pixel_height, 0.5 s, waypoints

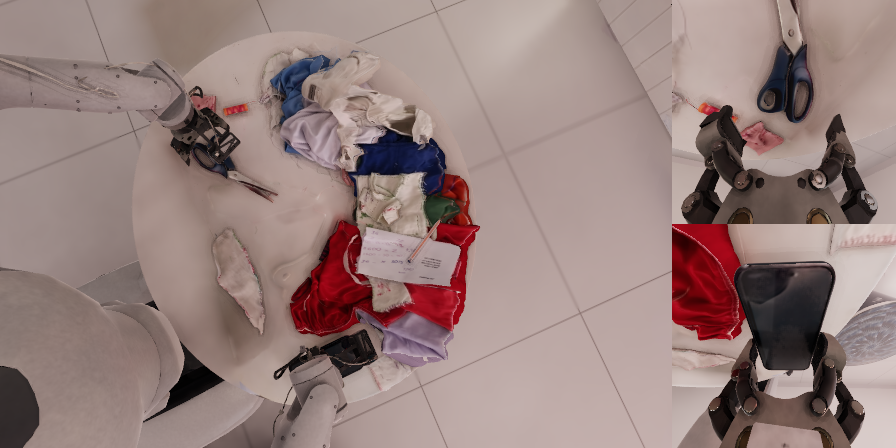R -31 1062 -183, 0 100 0, 42 0 -91, 81. L -315 1057 335, 13 98 -11, -65 0 -76, 113. Camera 1107, 0 99 13, 100 0 0

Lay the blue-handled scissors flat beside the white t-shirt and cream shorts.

R323367045500500500459 L211149010513501515501
